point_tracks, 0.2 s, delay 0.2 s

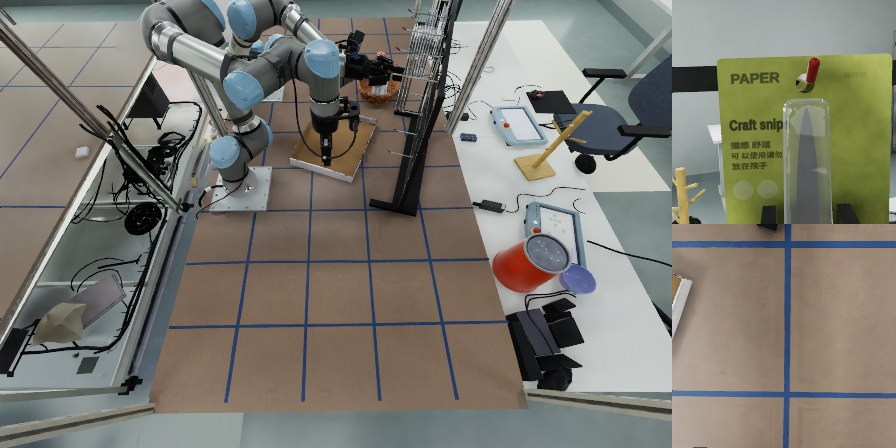R -27 -222 855, 1 48 88, 2 88 -48, 88. L 204 -480 856, 96 25 -14, -29 84 -46, 30. Camera 997, -1 -48 -87
0: (325.6, 124.5, 0.750)
1: (327.4, 142.5, 0.881)
2: (327.4, 167.8, 0.829)
10: (363.4, 68.0, 0.873)
11: (398.3, 79.0, 0.845)
12: (401.1, 69.9, 0.867)

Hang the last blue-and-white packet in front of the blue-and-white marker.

10: (350.8, 66.1, 0.877)
11: (385.2, 76.9, 0.849)
12: (388.3, 67.9, 0.872)
